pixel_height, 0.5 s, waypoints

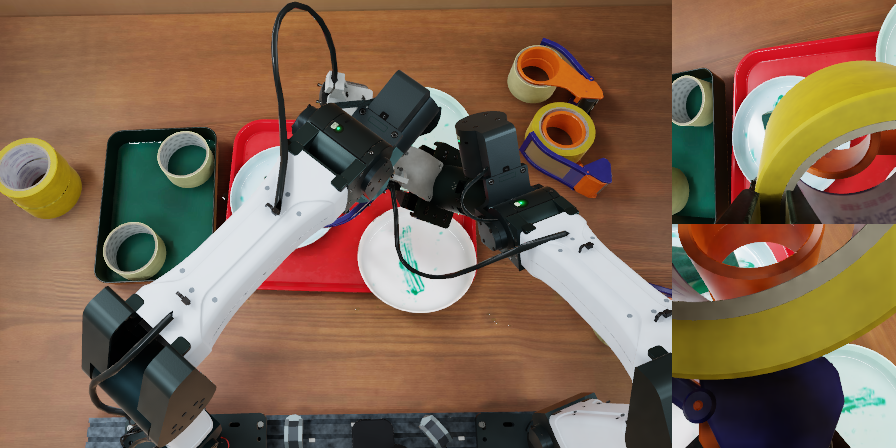R 81 738 327, -57 67 47, 33 -34 88, 39. L -34 655 321, -27 82 50, 94 33 -3, 12. Camera 890, -1 94 33, 100 2 0

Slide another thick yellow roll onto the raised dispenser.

R401176153500500500461 L314159224497499502488
